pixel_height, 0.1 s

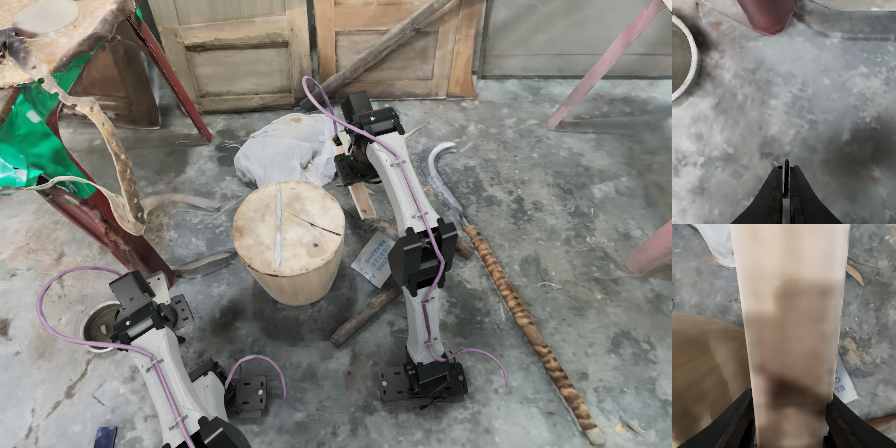R 23 715 561, -18 95 25, 93 8 36, 35. L -393 830 265, -24 90 36, 88 5 46, 4. Camera 968, -2 85 52, 100 2 0

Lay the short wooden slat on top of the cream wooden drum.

R353179302506504501465 L154312134502504505496
